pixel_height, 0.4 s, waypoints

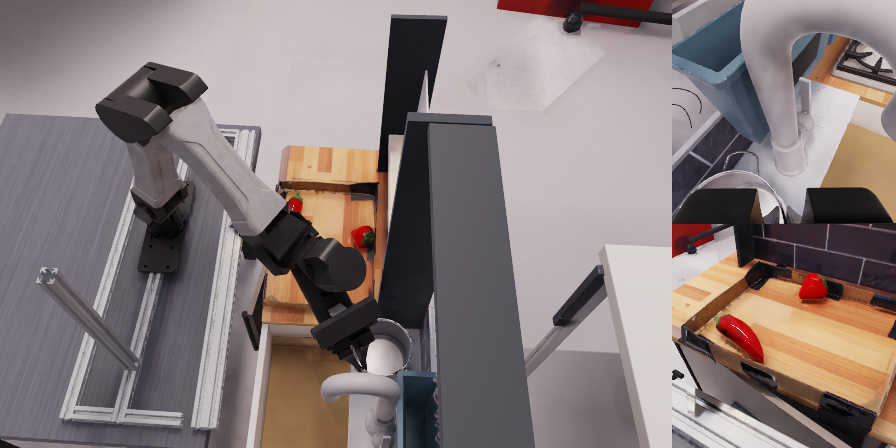R 42 862 276, 45 57 -68, -87 12 -48, 5. Camera 934, 0 85 53, 100 -1 0

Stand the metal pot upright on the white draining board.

R367370058499504499495
